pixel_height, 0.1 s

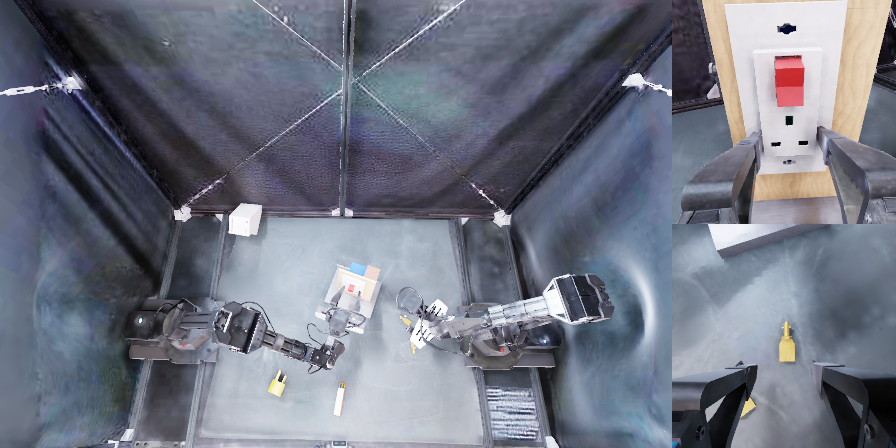R 252 1205 243, -30 92 25, 63 0 78, 42. L 53 1135 325, 36 1 93, 93 -1 -36, 42. Camera 1251, 0 90 44, 100 -1 0

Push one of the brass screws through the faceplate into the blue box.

R411323031500500500499 L351292114500500501458
